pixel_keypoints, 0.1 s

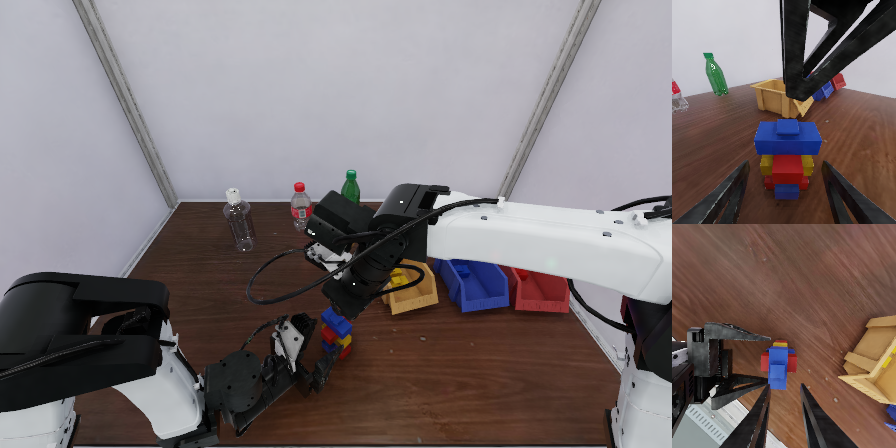R 14 143 502, -25 60 76, 68 -46 58, 31. L -21 214 533, 71 -34 61, 69 46 -56, 72. Camera 575, 0 -77 -63

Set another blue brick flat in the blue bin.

R522579491493634504512610494 L435732500507696497473644503
